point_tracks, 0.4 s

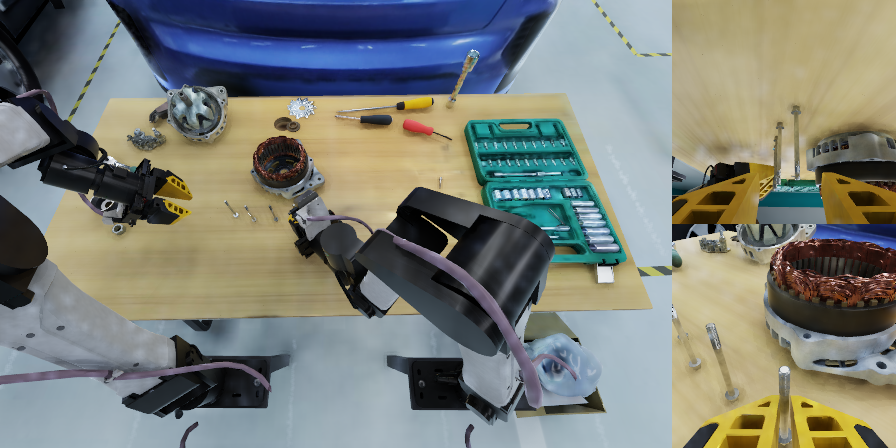R -82 -22 572, -62 -58 53, 77 -58 26, 4. L -302 -39 533, 62 25 74, -14 -89 43, 31. Camera 557, 0 -41 -91
0: (332.1, 249.3, 0.509)
1: (293.4, 217.0, 0.569)
2: (302.4, 210.7, 0.575)
10: (109.1, 182.4, 0.443)
11: (185.6, 193.8, 0.543)
12: (183.1, 215.9, 0.522)

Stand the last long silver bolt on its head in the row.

0: (332.2, 248.6, 0.514)
1: (288.8, 221.8, 0.573)
2: (307.8, 208.2, 0.587)
10: (109.3, 182.5, 0.444)
11: (185.7, 193.9, 0.544)
12: (183.2, 216.0, 0.522)
